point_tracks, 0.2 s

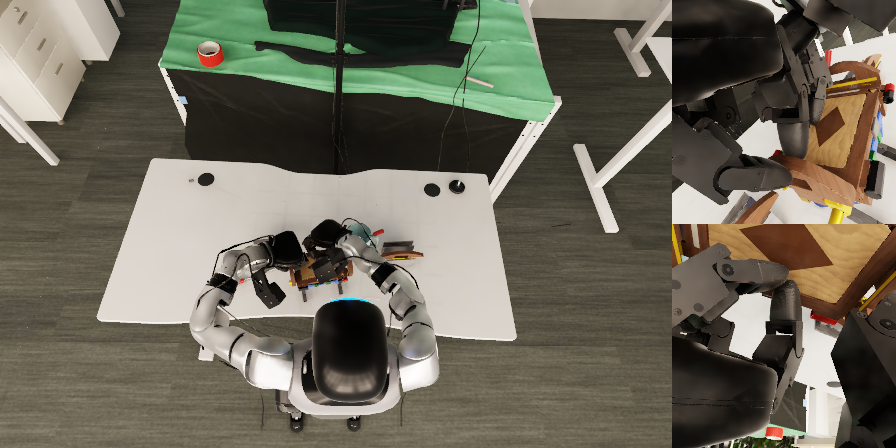R -52 90 1097, -20 57 80, -86 -49 13, 0, tips 5 81 126, 4 88 122, -44 44 62. L -121 111 1046, -5 28 96, -98 17 -10, 9, tips 18 -73 127, 18 -86 129, -33 -36 59. Camera 1129, 2 -50 -87
0: (325.2, 232.6, 1.001)
1: (320.6, 258.0, 1.096)
2: (314.4, 254.4, 1.098)
3: (0.005, 0.081, 0.126)
4: (0.004, 0.088, 0.122)
5: (-0.044, 0.044, 0.062)
10: (287.7, 256.6, 0.932)
11: (285.3, 266.7, 1.045)
12: (296.1, 264.8, 1.048)
13: (0.018, -0.073, 0.127)
14: (0.018, -0.086, 0.129)
15: (-0.033, -0.036, 0.059)

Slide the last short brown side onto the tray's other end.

0: (326.2, 233.1, 1.007)
1: (322.3, 259.0, 1.100)
2: (316.3, 255.4, 1.103)
10: (287.8, 256.6, 0.932)
11: (282.5, 267.2, 1.045)
12: (299.3, 264.3, 1.049)
13: (0.018, -0.071, 0.128)
14: (0.017, -0.087, 0.130)
